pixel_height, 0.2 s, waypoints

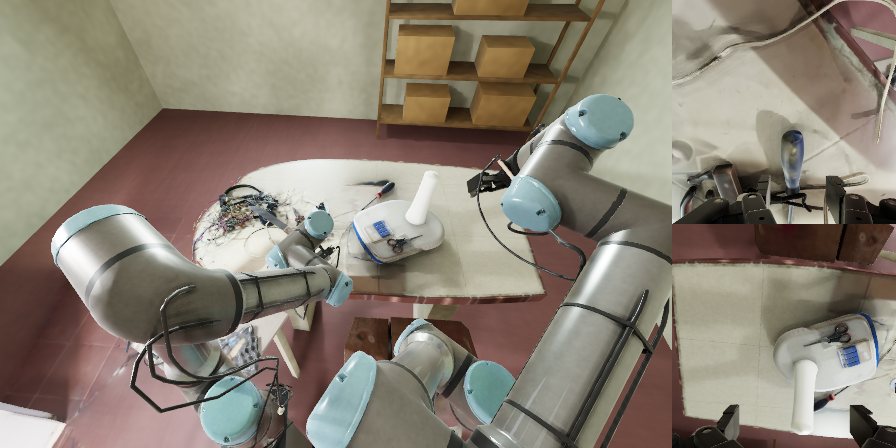R 347 498 515, -1 88 48, -100 1 -3, 88. L -162 855 603, -34 88 32, -70 0 -71, 48. Camera 940, -2 76 65, 100 3 0

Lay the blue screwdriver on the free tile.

L297259037500499500499
